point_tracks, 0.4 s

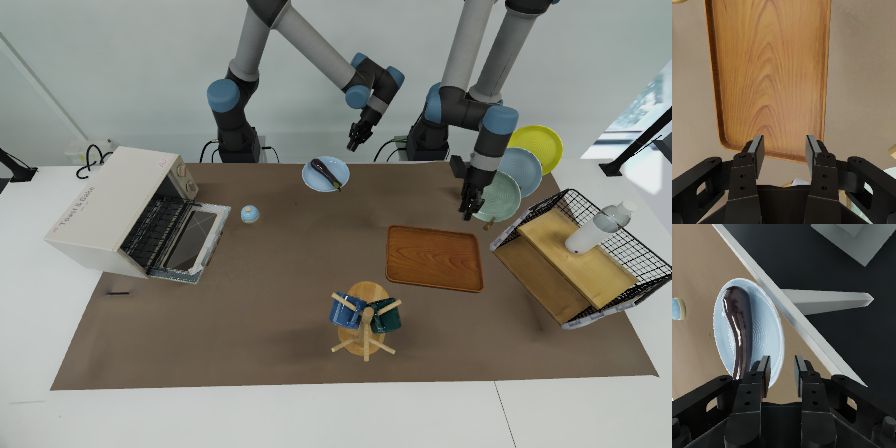R 65 -304 1195, -51 78 37, 54 -4 84, 23. L 393 -38 930, -6 79 61, 11 -60 79, 38. Camera 901, 2 -56 -83
0: (369.5, 118.1, 1.150)
1: (349.8, 145.1, 1.177)
2: (355.3, 147.0, 1.213)
10: (479.0, 176.3, 0.857)
11: (463.5, 206.1, 0.953)
12: (467.7, 216.9, 0.907)

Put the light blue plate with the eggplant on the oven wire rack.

0: (365.0, 126.6, 1.163)
1: (345.7, 153.1, 1.190)
2: (351.1, 154.6, 1.224)
10: (479.0, 176.3, 0.857)
11: (463.5, 206.2, 0.953)
12: (467.7, 216.9, 0.907)
